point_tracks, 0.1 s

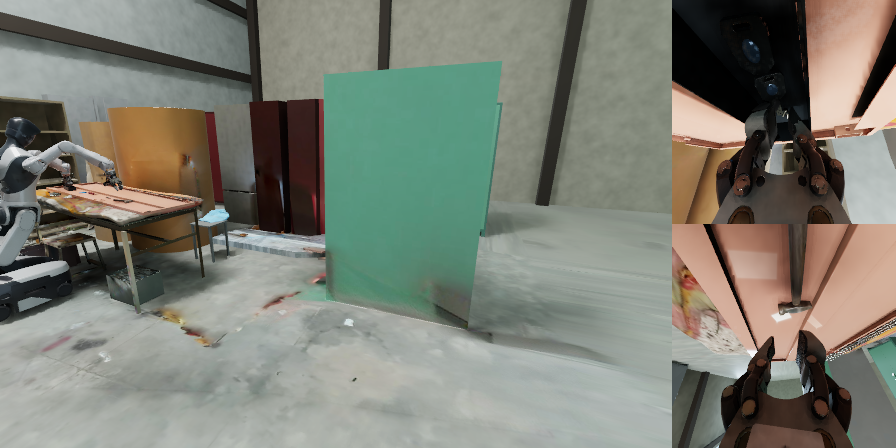R -2068 -327 3037, 32 92 23, 38 -35 86, 31. L -3017 -416 3590, -21 84 51, -80 15 -58, 10. Camera 657, 0 -96 -28
0: (113.5, 177.7, 3.009)
1: (116.9, 190.4, 3.015)
2: (122.0, 189.0, 3.059)
10: (66.4, 177.5, 3.529)
11: (67.0, 187.2, 3.581)
12: (70.4, 187.0, 3.599)

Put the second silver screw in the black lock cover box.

0: (113.5, 177.7, 3.009)
1: (116.9, 190.4, 3.015)
2: (122.1, 189.0, 3.059)
10: (65.3, 173.9, 3.517)
11: (66.0, 183.7, 3.570)
12: (69.4, 183.5, 3.588)
